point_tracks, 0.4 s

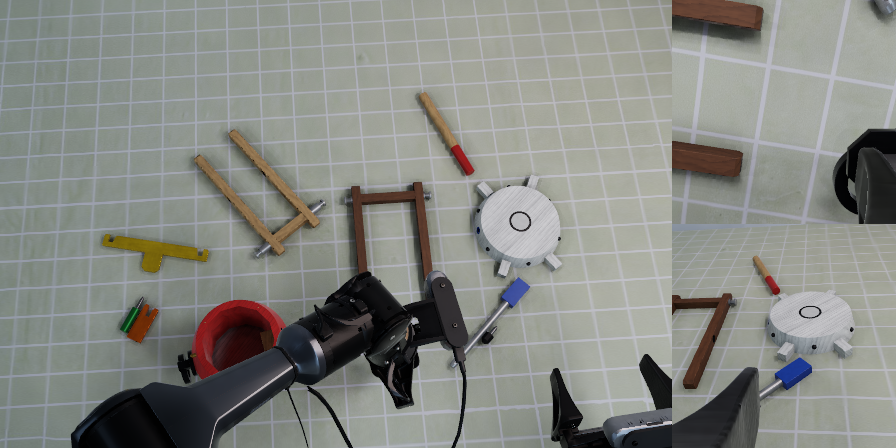R 297 167 940, -18 -75 63, 98 -12 14, 100. L 73 157 1018, 18 33 93, 23 90 -36, 12. Camera 1074, 0 -37 -93
0: (647.7, 475.6, 0.864)
1: (552.0, 382.1, 0.932)
2: (653.1, 366.4, 0.948)
10: (384.2, 334.1, 0.906)
11: (400.2, 367.2, 1.012)
12: (393.6, 342.0, 1.023)

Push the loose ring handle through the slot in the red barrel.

0: (631.1, 448.4, 0.860)
1: (531.1, 377.0, 0.943)
2: (614.7, 337.6, 0.941)
10: (362.1, 350.8, 0.890)
11: (392.1, 348.7, 1.003)
12: (389.9, 331.9, 1.005)
